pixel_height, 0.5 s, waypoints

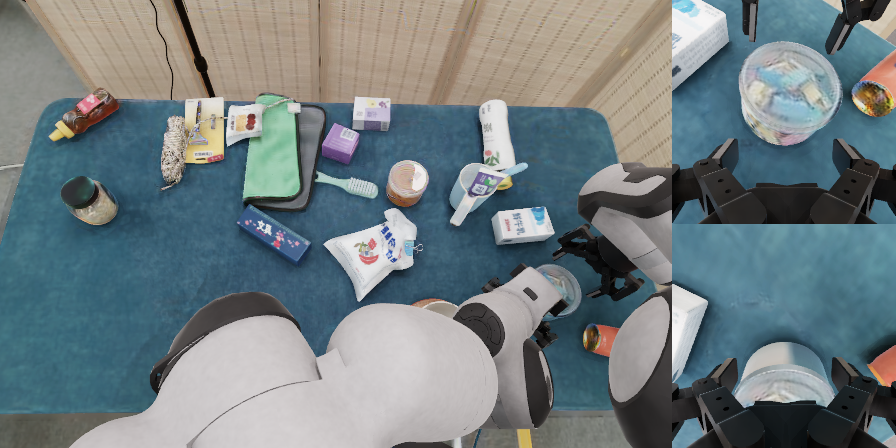R 490 768 206, -15 98 -10, 58 1 -81, 82. L 384 777 141, 59 77 23, 57 -19 -80, 82. Camera 831, 2 93 37, 100 -3 0

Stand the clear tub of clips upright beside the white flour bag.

R562280028501500500487 L531305030500500500490
